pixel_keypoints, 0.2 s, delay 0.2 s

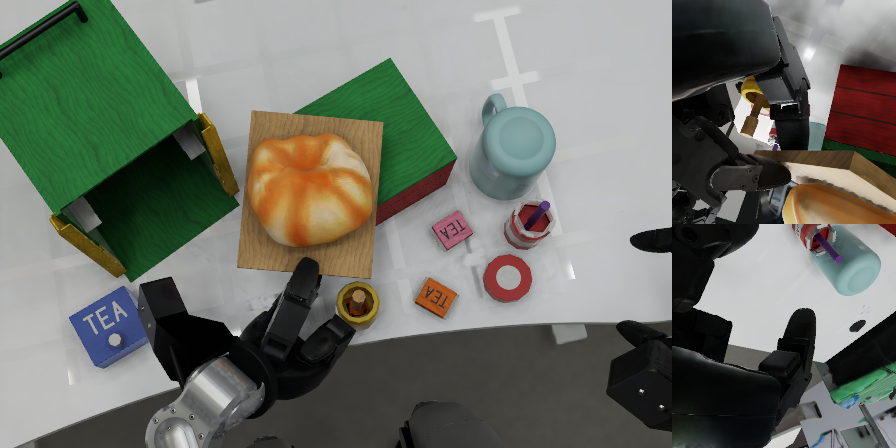R 260 53 780, -56 -17 81, 14 -98 -11, 62, tips -11 50 131, -10 123 130, -47 46 60. L -19 40 843, 55 -82 -13, -13 7 -99, 8, tips 4 -77 124, 4 -91 131, -43 -44 60. Camera 951, 0 -24 -97

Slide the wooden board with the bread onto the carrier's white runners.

R893643500789655500804524500t500500500i500500500 L421734496484579501487573491t500500500i500500500
